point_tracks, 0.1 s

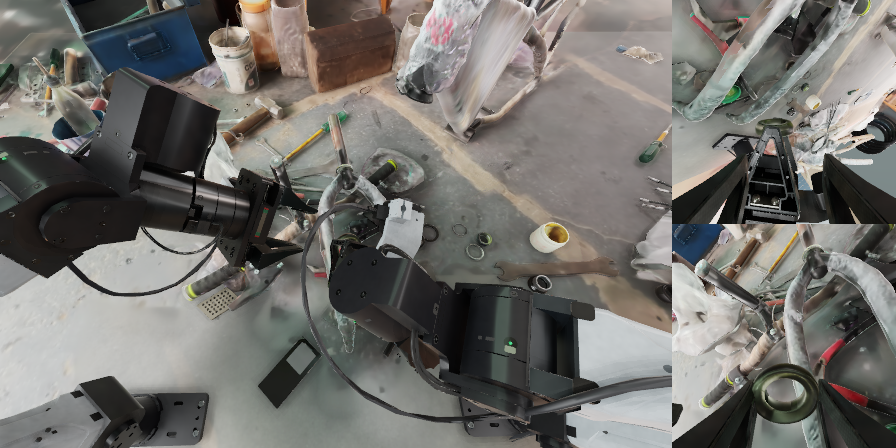R 20 37 406, -35 -36 86, 87 20 44, 45. L -48 6 367, 72 18 67, 35 -93 -13, 53. Camera 551, 1 -48 -88
0: (392.6, 296.8, 0.302)
1: (330.2, 245.5, 0.392)
2: (367.5, 252.6, 0.420)
10: (207.6, 208.9, 0.286)
11: (309.3, 202.9, 0.362)
12: (291.2, 253.1, 0.372)

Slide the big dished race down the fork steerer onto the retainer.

0: (386.7, 294.0, 0.285)
1: (324.1, 236.5, 0.371)
2: (360.1, 245.0, 0.400)
10: (207.6, 208.7, 0.287)
11: (309.3, 202.7, 0.363)
12: (291.1, 253.1, 0.372)
